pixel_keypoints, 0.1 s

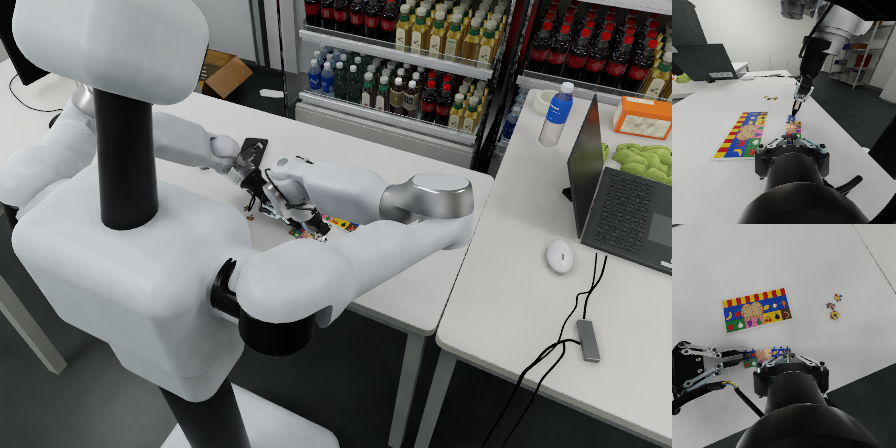R -34 54 1304, 18 55 81, 68 52 -51, 4. L -97 8 1354, 71 71 0, -58 58 -57, 8. Camera 978, 0 -70 -71

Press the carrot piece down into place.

R478490499486526498490531501 L432457500461508502466501498
